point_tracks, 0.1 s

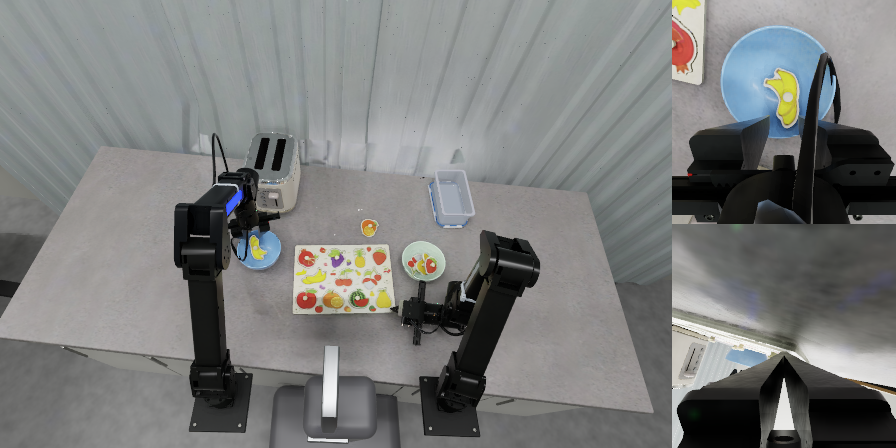R 167 242 1048, -80 2 60, -16 96 -25, 0. L -241 37 1084, -2 53 85, -97 21 -16, 30. Camera 1037, 2 -52 -86
0: (435.5, 314.6, 0.977)
1: (395.2, 305.8, 1.051)
2: (394.4, 312.9, 1.046)
10: (246.3, 214.0, 0.983)
11: (245.3, 238.4, 1.081)
12: (262.2, 234.8, 1.088)

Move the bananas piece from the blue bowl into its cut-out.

0: (436.2, 315.5, 0.979)
1: (397.5, 307.8, 1.060)
2: (396.8, 314.9, 1.055)
10: (246.1, 213.3, 0.989)
11: (245.3, 237.3, 1.087)
12: (262.4, 233.8, 1.094)
